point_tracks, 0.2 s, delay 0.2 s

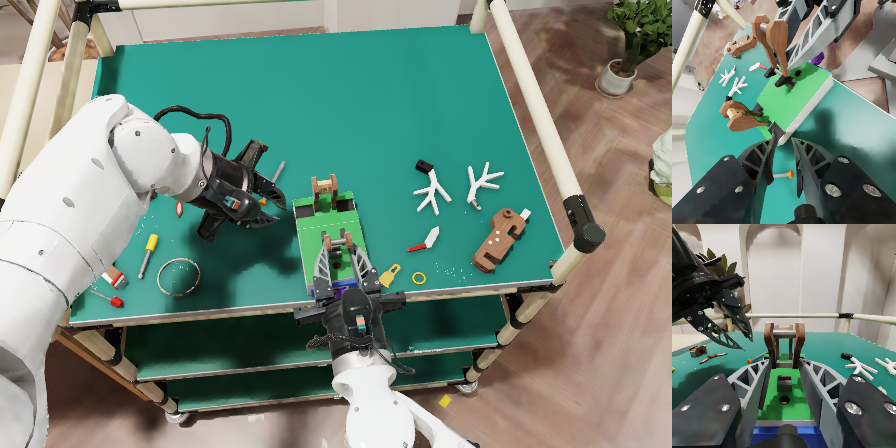R 1 32 741, -18 -82 54, 98 -15 11, 34. L -91 -22 772, 54 27 80, -53 85 7, 19. Camera 746, 1 -51 -86
0: (353.7, 325.8, 0.676)
1: (317.5, 249.7, 0.738)
2: (355.4, 243.8, 0.744)
10: (214.4, 180.9, 0.676)
11: (266.9, 220.1, 0.773)
12: (280.9, 197.2, 0.770)

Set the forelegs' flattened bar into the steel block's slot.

0: (352.8, 327.3, 0.678)
1: (328.7, 249.5, 0.743)
2: (342.7, 247.3, 0.745)
10: (213.8, 181.8, 0.677)
11: (266.2, 220.9, 0.774)
12: (280.4, 197.6, 0.771)
